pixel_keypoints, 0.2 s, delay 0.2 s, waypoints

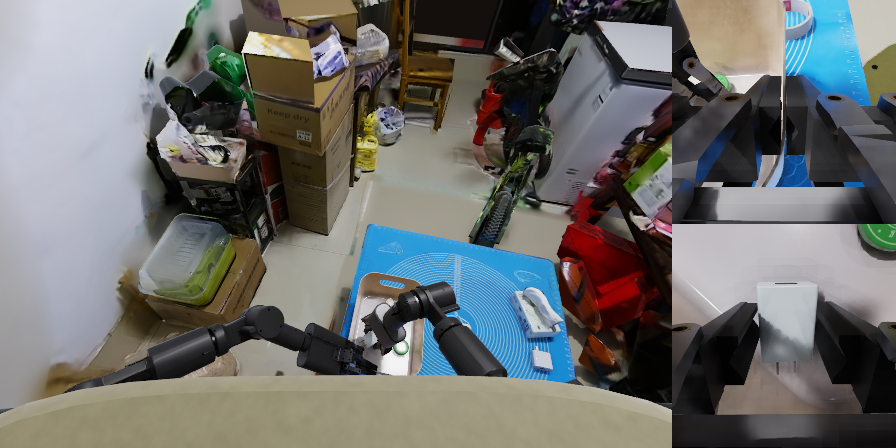R 107 332 935, -11 49 86, 49 78 -38, 35. L 85 368 807, 77 49 42, -22 81 -54, 3. Base. Camera 969, 0 -64 -77

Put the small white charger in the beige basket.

R545657511531659508539681511 L497694500533721503534712498 B500500500
